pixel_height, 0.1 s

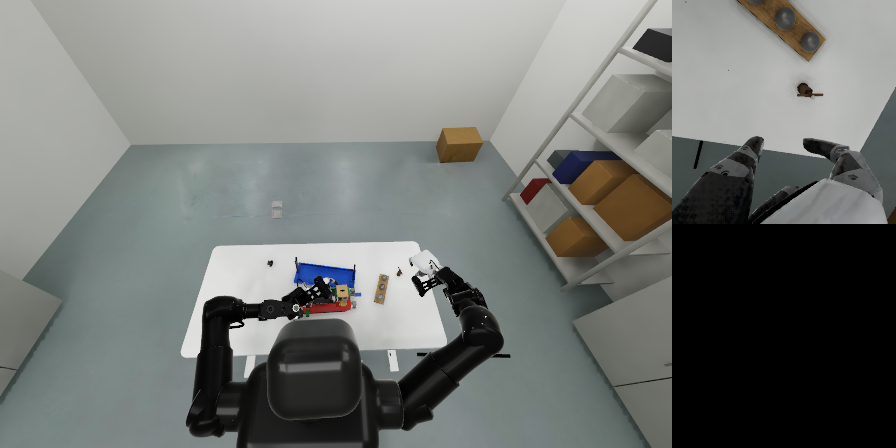R 349 953 533, -7 98 19, -34 -21 92, 31, tips -1 123 194, 0 173 211, -15 121 160, -37 126 155, -59 132 151. L 31 1017 458, 86 51 -3, -8 19 98, 59, tips 5 92 199, 6 180 211, 18 115 159, 40 119 155, 62 123 151. Camera 1141, 1 77 63, 100 -2 0

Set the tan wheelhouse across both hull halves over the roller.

R414270187500500500506t500501500i500499500 L340292125500500501455t500500500
